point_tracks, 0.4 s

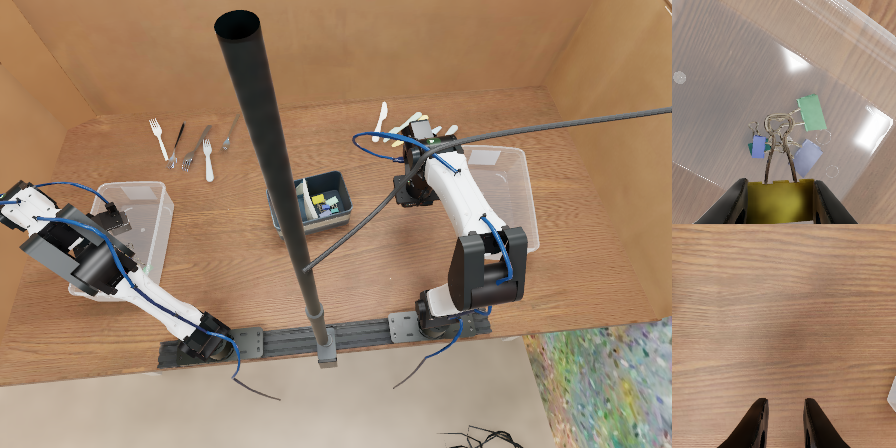R 181 -54 926, 1 32 95, 99 -10 2, 19. L -544 62 940, 24 37 90, 54 72 -44, 32. Camera 965, -2 -46 -89
0: (421.3, 180.3, 0.812)
1: (403.2, 202.3, 0.926)
2: (419.3, 200.7, 0.926)
10: (71.2, 232.1, 0.833)
11: (116.2, 257.6, 0.929)
12: (110.1, 241.5, 0.952)

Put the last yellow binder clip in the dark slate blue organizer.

0: (421.3, 180.3, 0.812)
1: (403.2, 202.3, 0.926)
2: (419.4, 200.7, 0.927)
10: (66.9, 228.7, 0.819)
11: (111.7, 253.5, 0.919)
12: (105.6, 238.4, 0.938)
